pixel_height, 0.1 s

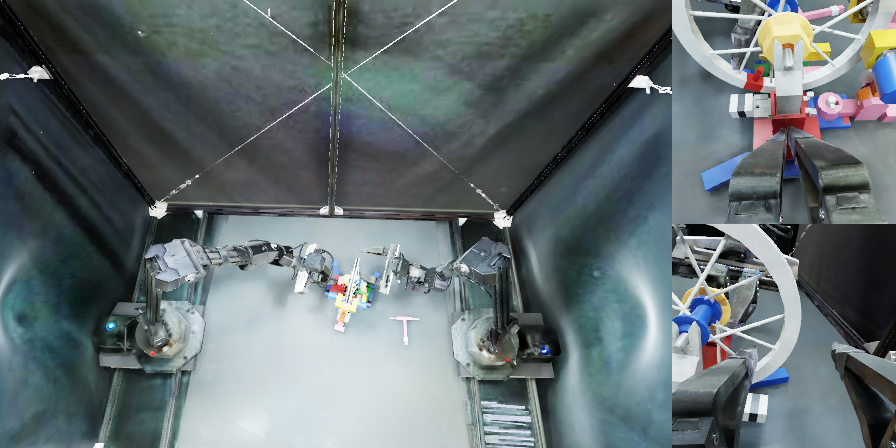R 101 1165 423, -97 0 25, 25 -22 94, 56. L 22 1201 373, 83 52 -22, -26 1 -97, 0. Camera 1269, 2 90 43, 100 -3 0

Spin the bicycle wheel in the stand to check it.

R364263105501501500501 L333281068500500500500
